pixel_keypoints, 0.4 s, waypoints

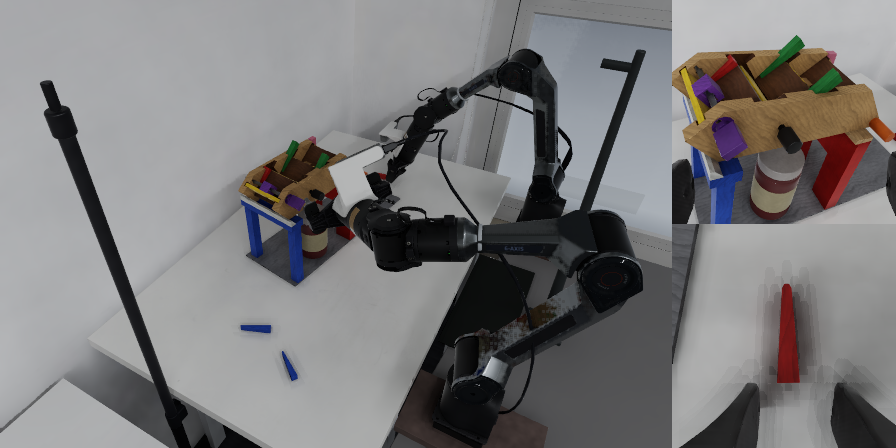R 166 -142 1377, -33 62 71, 47 -54 70, 33. L -4 -53 827, -36 -34 87, 88 -43 20, 88. Camera 775, 0 -78 -63

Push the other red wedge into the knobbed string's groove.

R572383503550433506555422501 L526488500524436500472473501
